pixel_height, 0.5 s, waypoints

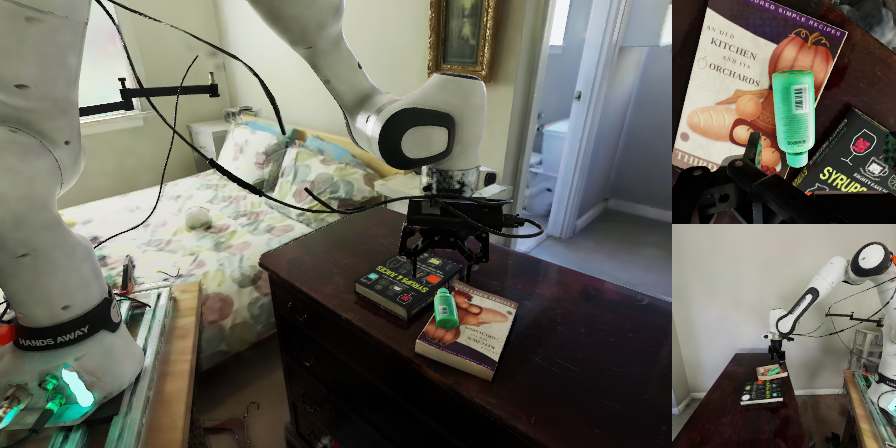R 167 405 596, -2 100 -1, -97 -2 22, 88. Camera 520, -2 43 90, 100 6 0

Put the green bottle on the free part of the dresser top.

R450281108501494498500
